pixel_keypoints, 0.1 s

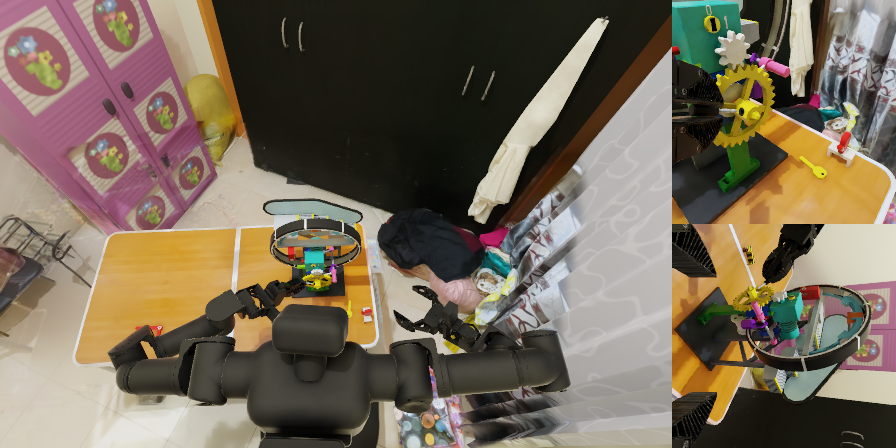R 219 251 1251, -74 -41 54, 65 -64 41, 105. L -128 223 1359, 63 -13 76, -43 76 49, 12. Camera 1521, 2 -52 -85

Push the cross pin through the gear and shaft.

R595639500554628502574593498 L440601503465592499467588503
